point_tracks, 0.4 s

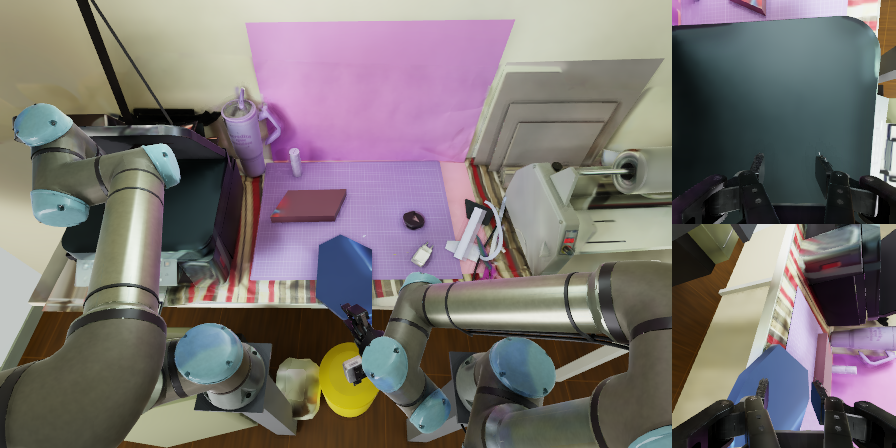R 30 221 915, -44 -35 82, -19 -86 -47, 44. L -478 -49 904, 1 37 93, 2 93 -37, 53. Camera 974, -2 -56 -83
0: (374.6, 345.6, 0.816)
1: (350.7, 324.8, 0.930)
2: (346.1, 304.9, 0.900)
10: (107.4, 179.6, 0.793)
11: (133.6, 217.5, 0.891)
12: (138.8, 190.0, 0.918)

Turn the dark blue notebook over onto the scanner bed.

0: (379.2, 362.6, 0.864)
1: (362.3, 334.0, 0.980)
2: (359.6, 316.8, 0.945)
10: (107.3, 179.7, 0.793)
11: (133.6, 217.5, 0.891)
12: (138.8, 190.1, 0.917)
